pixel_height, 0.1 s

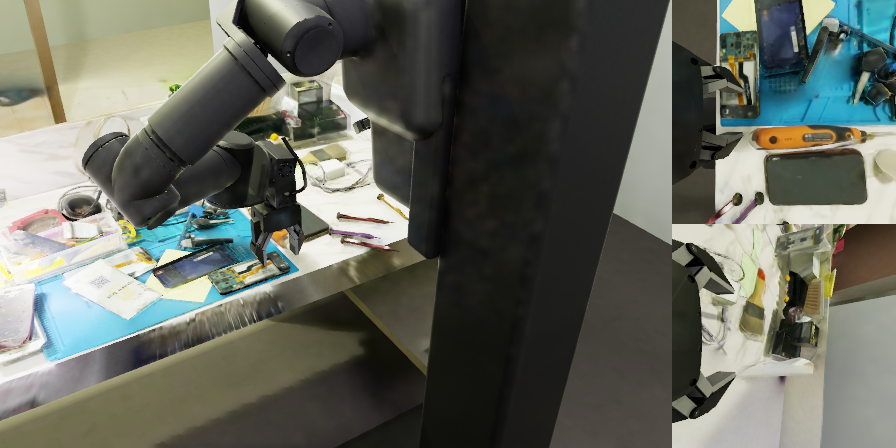R 82 698 1497, -53 59 61, 75 0 66, 107. L -112 785 1081, 0 100 0, 86 0 52, 63. Camera 807, 0 55 83, 100 0 0

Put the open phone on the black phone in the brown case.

L277250033500493500522
